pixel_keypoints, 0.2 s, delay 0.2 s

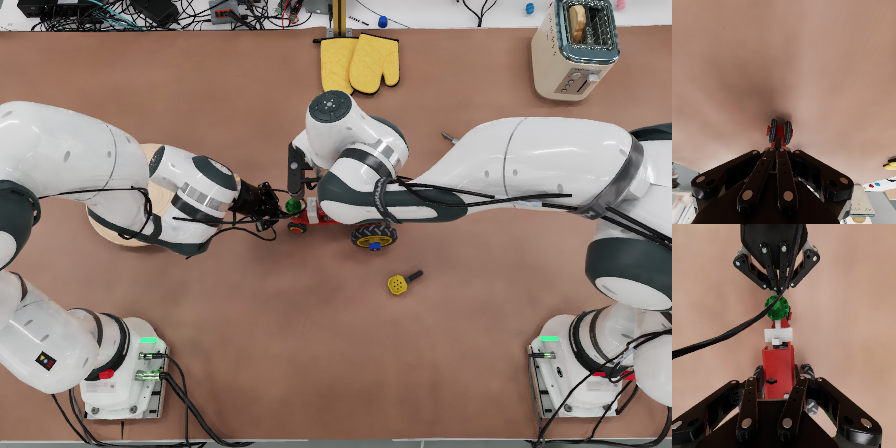R 1 -52 978, 3 37 93, -4 -93 37, 49. L -130 -22 1050, 60 27 75, -3 -93 36, 0. Camera 1045, -1 -36 -93

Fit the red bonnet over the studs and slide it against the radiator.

R499432500500476508500459493 L413465500449484499449491501
